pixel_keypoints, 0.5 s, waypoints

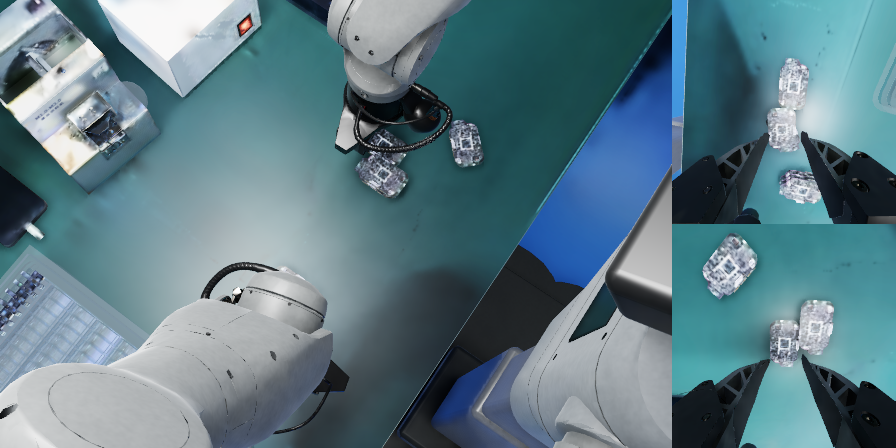R 47 -118 996, -1 28 96, -56 79 -24, 48. L -60 171 902, -1 27 96, -94 -34 8, 47. Camera 947, 0 -28 -96

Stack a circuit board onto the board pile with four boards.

R541308512545347508526388513 L444703513432708511468729512
